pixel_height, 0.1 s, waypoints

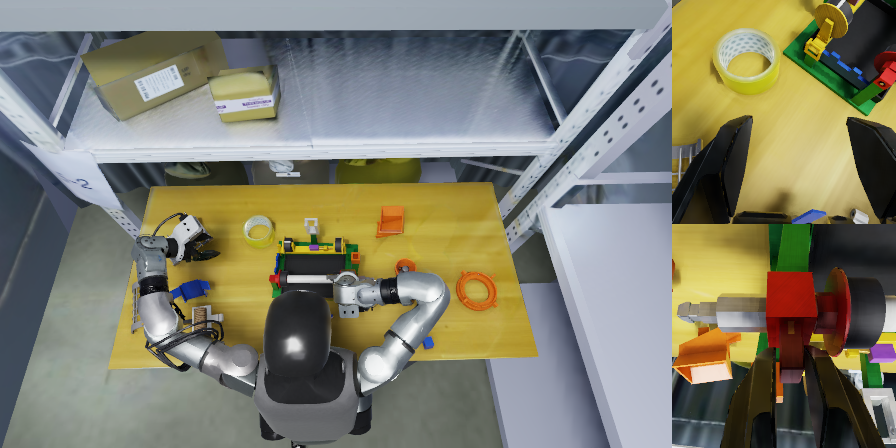R 58 970 346, 11 85 51, -99 11 4, 13. L -312 918 410, 64 67 37, 57 -10 -82, 55. Camera 1116, 2 89 46, 100 -2 0

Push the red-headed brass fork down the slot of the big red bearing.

R350276146500500500508 L212246198500500502499
